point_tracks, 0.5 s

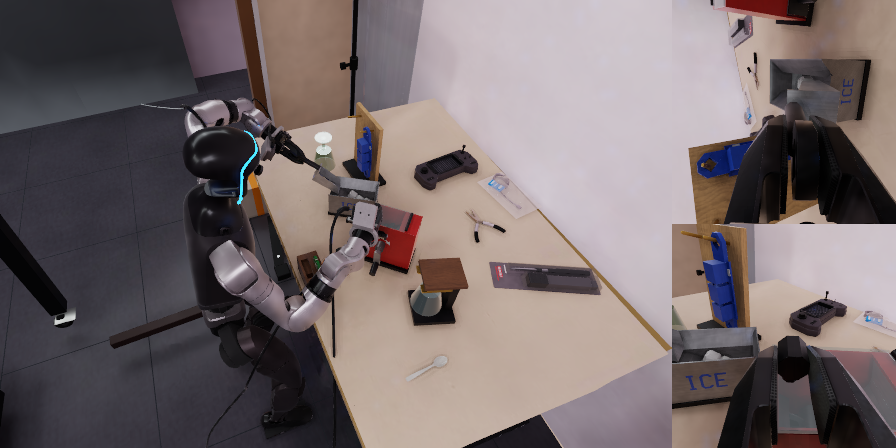R 102 -38 1044, 37 -68 64, 93 24 -28, 18. L -99 -187 1178, 78 62 9, -48 49 73, 15. Camera 965, 0 -64 -77
0: (360.3, 242.1, 0.967)
1: (368.6, 207.4, 1.049)
2: (382.9, 210.8, 1.038)
10: (268.8, 132.8, 1.168)
11: (299.2, 163.1, 1.191)
12: (304.1, 155.8, 1.166)

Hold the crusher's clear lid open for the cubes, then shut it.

0: (369.6, 234.9, 0.934)
1: (377.7, 197.3, 1.009)
2: (389.3, 204.2, 1.012)
10: (268.8, 132.8, 1.168)
11: (300.2, 161.6, 1.186)
12: (303.1, 157.4, 1.171)
